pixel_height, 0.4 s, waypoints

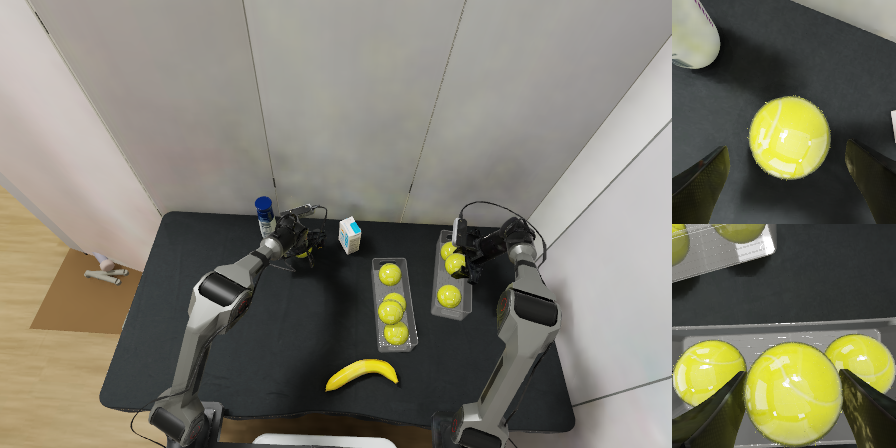R 367 972 513, -36 92 11, 23 -2 97, 64. L -83 1006 582, 3 94 34, 95 -13 28, 92. Camera 1060, 2 83 55, 100 -2 0

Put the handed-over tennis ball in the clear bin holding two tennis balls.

R453269065496500501485 L301247042502499498501
